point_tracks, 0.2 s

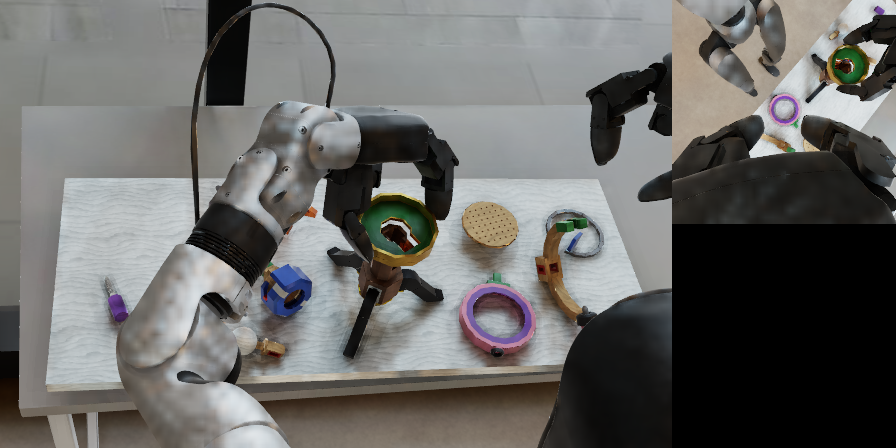R 231 -41 696, -50 71 49, -70 -67 24, 32, tips -21 78 124, -19 118 116, -53 60 56. L 60 6 771, 20 86 47, 78 -43 46, 72, tips 7 41 129, 8 124 134, 42 40 58. Camera 780, 14 -61 -78
0: (734.6, 50.8, 0.637)
1: (651.1, 194.1, 0.689)
2: (599.5, 151.1, 0.702)
3: (-0.021, 0.078, 0.124)
4: (-0.019, 0.118, 0.116)
5: (-0.053, 0.060, 0.056)
10: (379.6, 105.0, 0.715)
11: (441.1, 208.8, 0.792)
12: (363.7, 253.6, 0.750)
13: (0.007, 0.041, 0.129)
14: (0.008, 0.124, 0.134)
15: (0.042, 0.040, 0.058)

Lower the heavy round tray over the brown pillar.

0: (734.5, 51.0, 0.637)
1: (653.8, 196.5, 0.689)
2: (596.8, 149.0, 0.703)
4: (-0.019, 0.117, 0.116)
10: (377.6, 111.0, 0.720)
11: (421.1, 224.2, 0.786)
12: (380.9, 247.4, 0.764)
